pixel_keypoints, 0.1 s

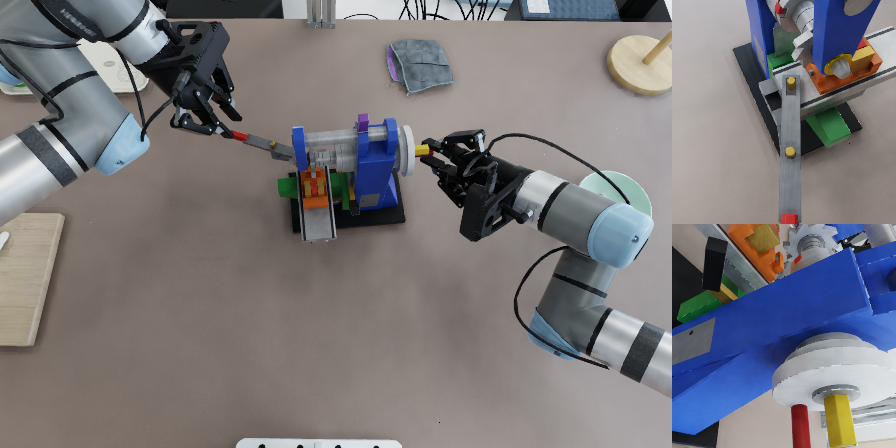R 156 -120 720, -65 -47 59, -3 -76 -64, 29. L -174 -164 709, 40 43 81, -32 89 -32, 32. Camera 774, 1 -34 -94

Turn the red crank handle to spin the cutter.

R655438501591410499593376503 L344274500389369501400334499
